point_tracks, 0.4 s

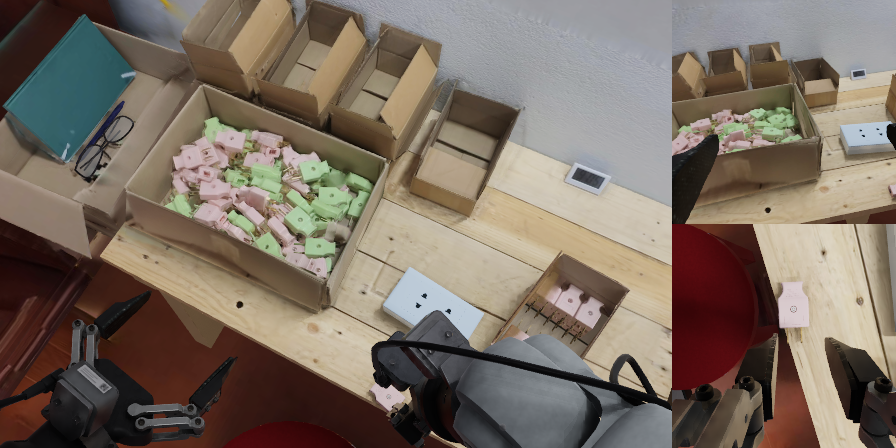R 81 200 754, -14 25 96, 70 -66 27, 33. L -133 93 625, 57 -57 59, 80 54 -25, 100. Camera 837, 0 -42 -91
0: (438.5, 401.1, 0.639)
1: (391.9, 417.5, 0.747)
2: (423.4, 383.2, 0.762)
10: (94.0, 418.0, 0.554)
11: (243.6, 360.9, 0.610)
12: (147.5, 286.8, 0.640)

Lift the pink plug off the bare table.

0: (430.3, 386.0, 0.651)
1: (388.4, 410.7, 0.757)
2: (418.1, 375.6, 0.773)
